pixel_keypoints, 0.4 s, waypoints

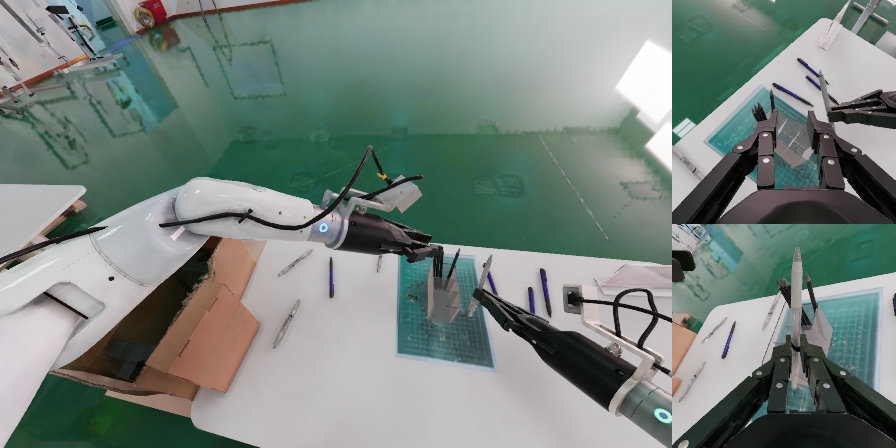R 313 152 552, -33 -32 89, 90 18 40, 10. L 197 43 531, 85 16 51, 36 53 -77, 31. Camera 707, -12 -65 -75

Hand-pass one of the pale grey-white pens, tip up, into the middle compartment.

R672651524619587508626585501 L549511479601538477584513488
